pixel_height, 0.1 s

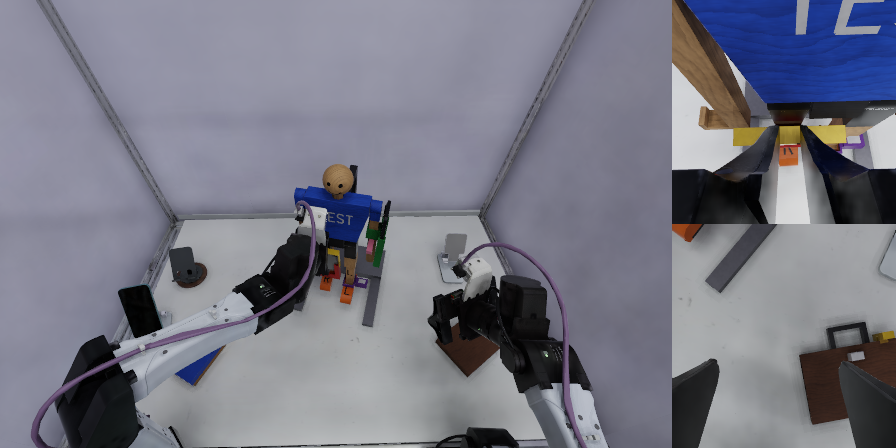R 246 623 334, -32 57 76, 92 0 39, 89. L -39 574 478, 23 25 94, 97 -1 -23, 14. Camera 836, 0 72 69, 100 0 0

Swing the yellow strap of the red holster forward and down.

R449312212500500500501 L317263243503500499493
